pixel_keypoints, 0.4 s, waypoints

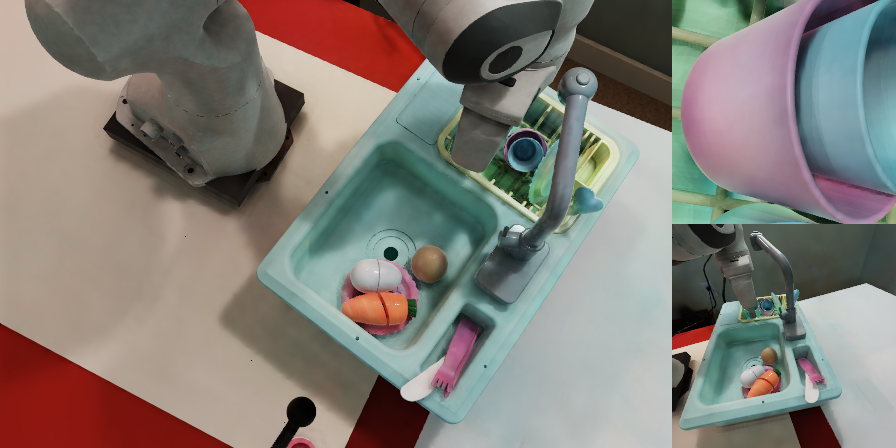R 179 -116 783, -5 48 88, -45 77 -45, 66. Camera 828, 0 -28 -96

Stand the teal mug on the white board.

R683249501666315502639397500
